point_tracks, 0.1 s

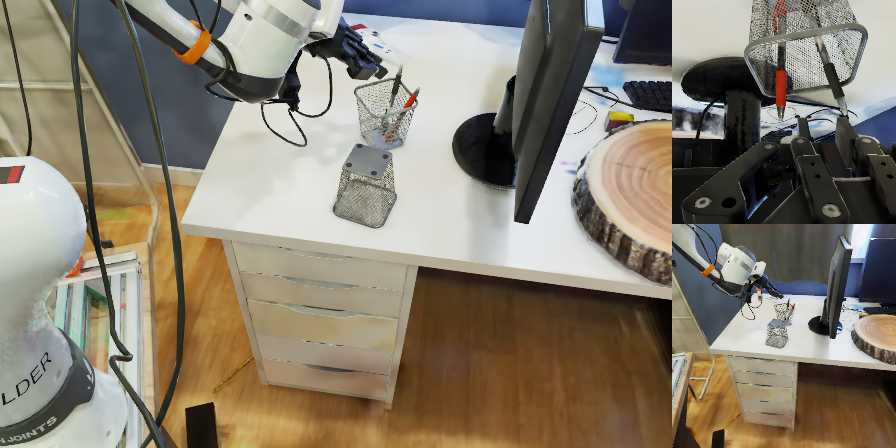R 72 -278 969, 70 20 68, -28 -80 53, 26. Camera 745, 0 -64 -77
0: (328.3, 36.7, 0.888)
1: (381.2, 74.9, 0.957)
2: (373.0, 58.1, 0.981)

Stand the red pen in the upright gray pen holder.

0: (308.7, 25.4, 0.847)
1: (364.6, 68.8, 0.915)
2: (356.9, 51.8, 0.941)
